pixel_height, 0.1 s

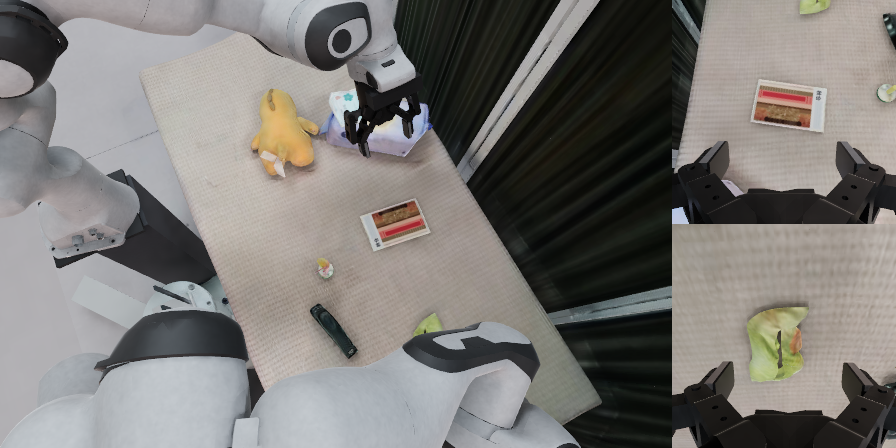R 212 888 -7, -18 92 35, -90 -1 -44, 85. L 99 764 407, 22 87 -44, -89 -1 -46, 85. Camera 968, 0 95 30, 100 0 0

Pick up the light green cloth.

R448364061503500501500 L387142204502501501501
